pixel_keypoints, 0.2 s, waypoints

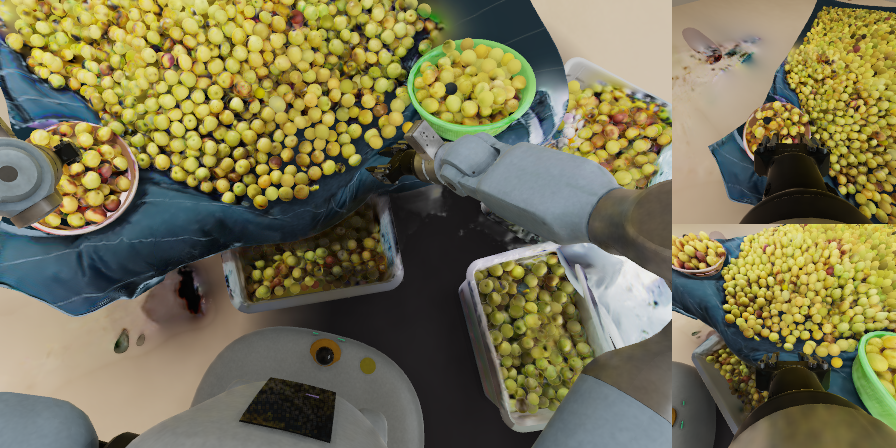R 84 -136 983, -46 -14 88, 61 -77 20, 44. L -495 -117 815, -33 -20 92, 81 -56 17, 40. Camera 1357, 0 -24 -97

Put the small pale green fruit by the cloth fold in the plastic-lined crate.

R572407501529424501549389502 L212412500245390501212418499
